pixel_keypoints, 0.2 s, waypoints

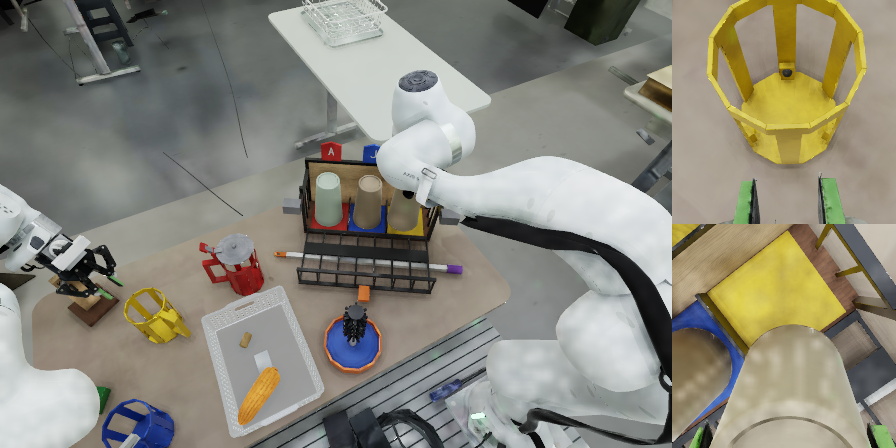R 188 -92 951, 13 46 88, 77 51 -38, 70. L -530 155 883, 58 66 48, -39 74 -55, 31. Camera 943, 0 -60 -80

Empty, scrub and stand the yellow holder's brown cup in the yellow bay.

R576399535567434523582448538 L232551501272610503285586499
